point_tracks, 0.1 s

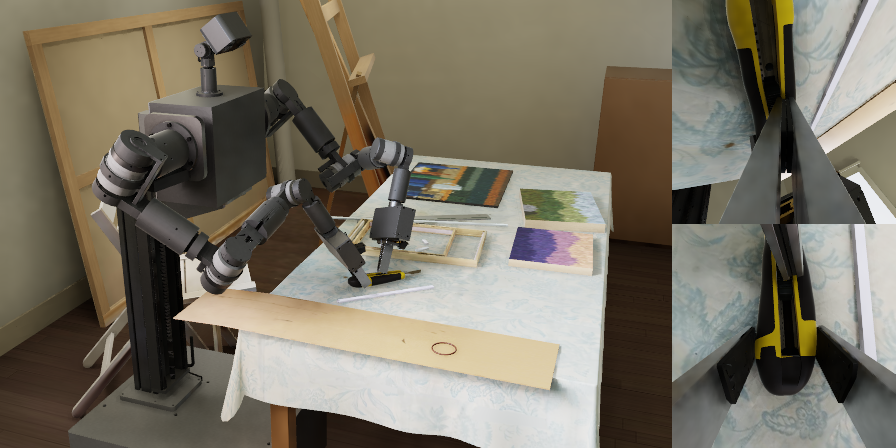R 65 140 1953, 48 73 48, 37 32 -87, 46. L 122 114 1966, -21 97 -11, 38 -3 -93, 0. Camera 823, 0 -94 -34
0: (338.7, 244.5, 1.896)
1: (356.0, 273.0, 1.982)
2: (366.2, 282.8, 1.924)
10: (392.0, 223.1, 1.979)
11: (384.5, 267.8, 1.957)
12: (381.2, 267.6, 1.975)

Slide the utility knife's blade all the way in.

0: (338.6, 245.2, 1.896)
1: (359.1, 277.2, 1.963)
2: (362.4, 280.3, 1.944)
10: (388.5, 223.9, 1.975)
11: (380.7, 268.8, 1.953)
12: (377.4, 268.5, 1.972)
